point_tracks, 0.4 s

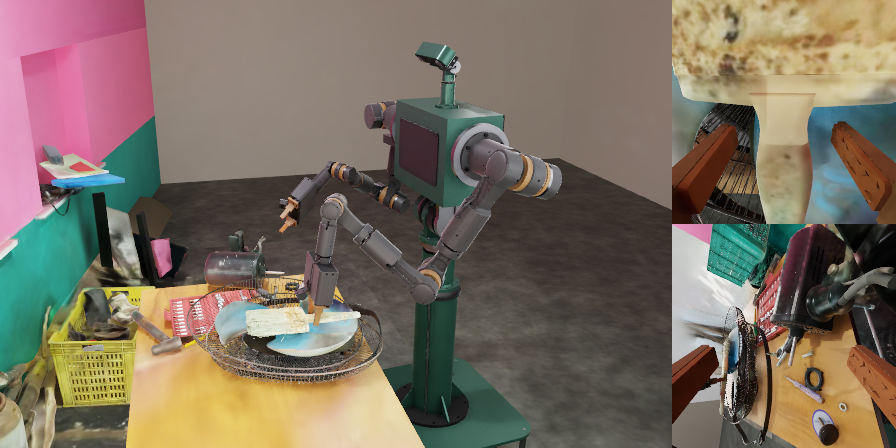R -169 -5 2162, -55 66 -51, -10 55 83, 72. L -56 231 1712, -16 94 29, -27 -33 91, 52. Camera 911, 0 -94 -34
0: (304.8, 198.3, 2.223)
1: (283.7, 214.3, 2.124)
2: (282.8, 230.3, 2.199)
10: (320.9, 271.6, 1.677)
11: (310.4, 309.1, 1.744)
12: (317.2, 321.8, 1.679)

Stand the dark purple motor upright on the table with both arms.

0: (298.7, 202.3, 2.203)
1: (279.2, 221.4, 2.105)
2: (289.2, 239.6, 2.171)
10: (320.8, 271.6, 1.677)
11: (310.4, 309.1, 1.744)
12: (317.2, 321.8, 1.679)
